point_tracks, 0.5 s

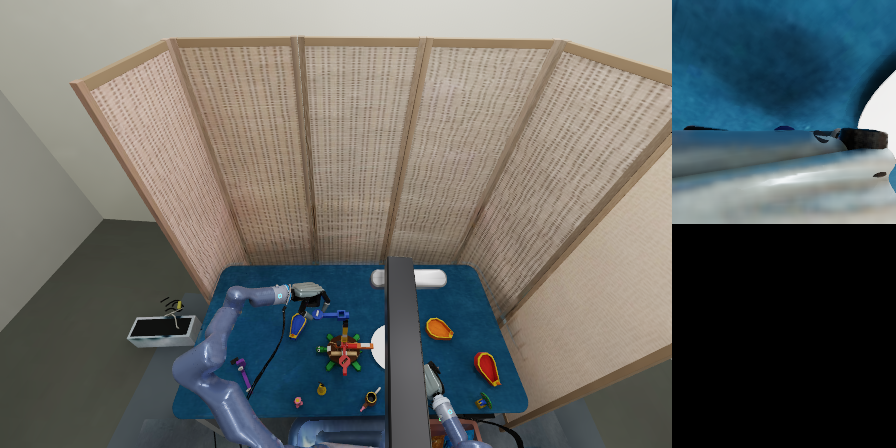R 379 614 1163, 38 38 84, -63 -56 54, 20, tips -33 85 129, -31 129 130, -28 83 92, -42 84 79, -72 97 93. L -68 312 1011, 35 93 8, 78 -34 53, 36, tips 18 77 126, 15 136 127, 15 85 84, 29 85 71, 58 99 87. Camera 1302, 0 -70 -72
0: (426.8, 378.8, 1.062)
1: (434.5, 381.1, 1.152)
2: (426.4, 372.7, 1.174)
3: (-0.033, 0.085, 0.129)
4: (-0.031, 0.129, 0.130)
5: (-0.028, 0.083, 0.092)
6: (-0.042, 0.084, 0.079)
7: (-0.072, 0.097, 0.093)
10: (304.4, 281.8, 1.001)
11: (323.0, 309.4, 1.026)
12: (310.0, 317.4, 0.997)
13: (0.018, 0.077, 0.126)
14: (0.015, 0.136, 0.127)
15: (0.015, 0.085, 0.084)
16: (0.029, 0.085, 0.071)
17: (0.058, 0.099, 0.087)

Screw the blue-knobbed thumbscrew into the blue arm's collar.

0: (426.8, 378.8, 1.062)
1: (432.4, 379.0, 1.158)
2: (428.4, 374.8, 1.168)
10: (309.5, 282.6, 1.008)
11: (322.9, 313.2, 1.021)
12: (318.2, 315.8, 1.011)
